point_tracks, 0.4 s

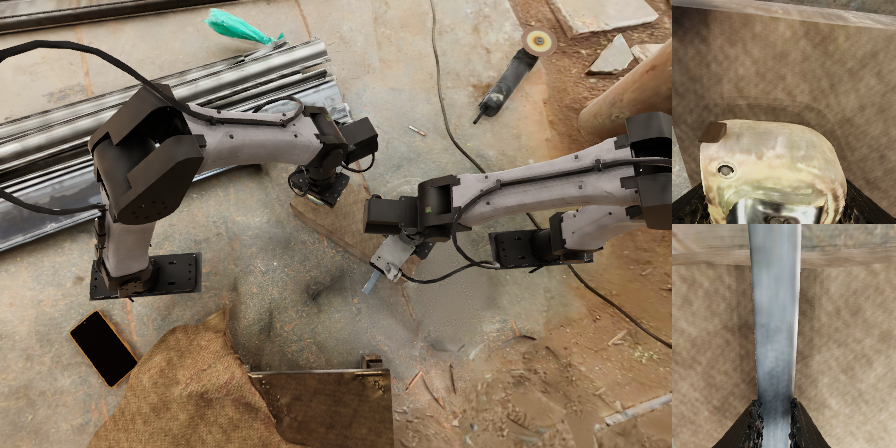R 140 33 721, -3 23 97, -81 -58 11, 16. L -36 -66 740, -6 27 96, 87 49 -8, 51. Camera 828, 4 -24 -97
0: (415.6, 227.0, 0.604)
1: (407.9, 244.2, 0.719)
2: (394.2, 234.6, 0.723)
10: (320.4, 171.5, 0.625)
11: (333.8, 201.9, 0.737)
12: (306.0, 186.5, 0.743)

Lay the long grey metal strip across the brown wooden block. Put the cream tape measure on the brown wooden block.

0: (415.6, 227.9, 0.602)
1: (404.5, 243.3, 0.718)
2: (396.6, 238.1, 0.720)
10: (323.3, 173.0, 0.622)
11: (328.5, 197.8, 0.736)
12: (316.3, 191.1, 0.739)
